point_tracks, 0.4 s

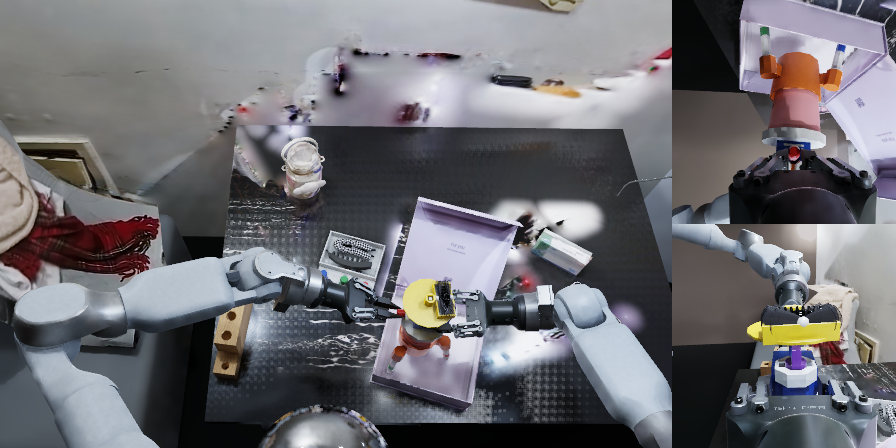R 182 182 1183, -98 5 20, 6 -87 50, 49. L 123 180 1187, 90 28 34, 5 -83 56, 16. Camera 1344, 1 -49 -87
0: (487.1, 313.1, 1.159)
1: (426.3, 330.5, 1.166)
2: (425.7, 298.1, 1.200)
10: (343.7, 298.4, 1.146)
11: (396.5, 304.5, 1.197)
12: (396.5, 320.8, 1.177)

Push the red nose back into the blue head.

0: (487.0, 313.2, 1.159)
1: (426.3, 336.8, 1.159)
2: (425.4, 292.6, 1.206)
10: (344.2, 298.8, 1.145)
11: (397.1, 300.9, 1.201)
12: (397.2, 325.5, 1.170)
